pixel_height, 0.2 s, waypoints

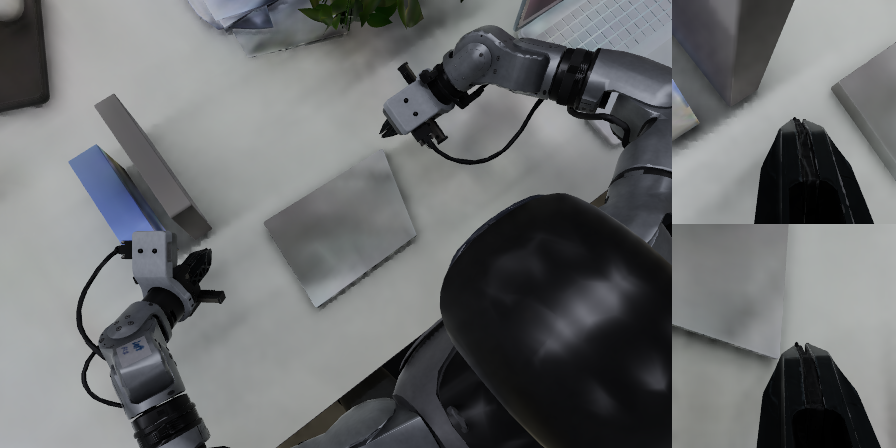R 71 686 313, -59 78 -21, -59 -24 77, 0. L -180 697 135, 25 66 71, 95 -30 -6, 0. Camera 771, 0 97 25, 100 0 0

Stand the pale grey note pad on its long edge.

R404154073482506490500 L238265064496525488500
